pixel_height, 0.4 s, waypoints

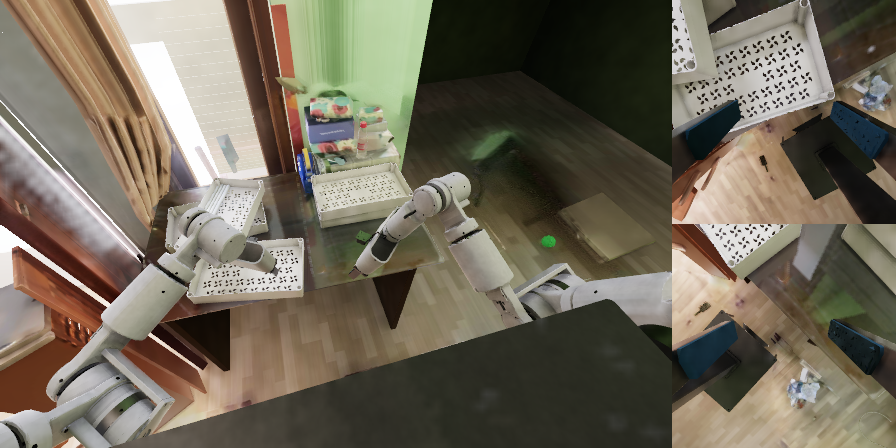R 56 678 444, -32 93 20, 53 0 85, 94. L -233 687 431, 9 95 30, 96 0 -27, 94. Base. Head -16 52. Camera 853, -2 76 65, 100 3 0

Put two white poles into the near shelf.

R362260177500500500500 L258268167500500500500 B521501504 E500498
